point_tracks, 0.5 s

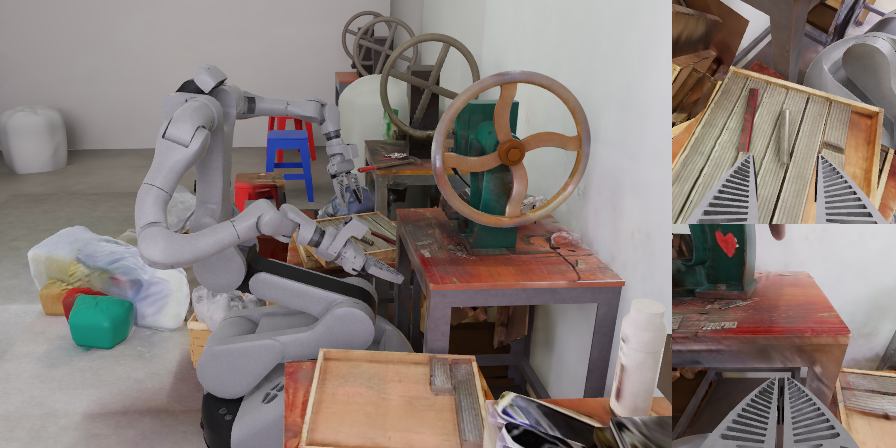R 165 144 1725, 87 44 23, 7 35 -93, 4. L 59 -81 2381, 27 96 0, -77 22 -60, 71. Camera 915, 0 -94 -34
0: (359.4, 258.5, 1.697)
1: (397.1, 276.0, 1.736)
2: (398.6, 279.8, 1.714)
10: (343.1, 170.8, 2.381)
11: (342.4, 204.5, 2.354)
12: (361.1, 199.7, 2.409)

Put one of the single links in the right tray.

0: (354.6, 276.5, 1.664)
1: (393.5, 295.1, 1.699)
2: (394.5, 298.7, 1.679)
10: (343.2, 170.7, 2.381)
11: (342.4, 204.5, 2.354)
12: (361.2, 199.6, 2.409)
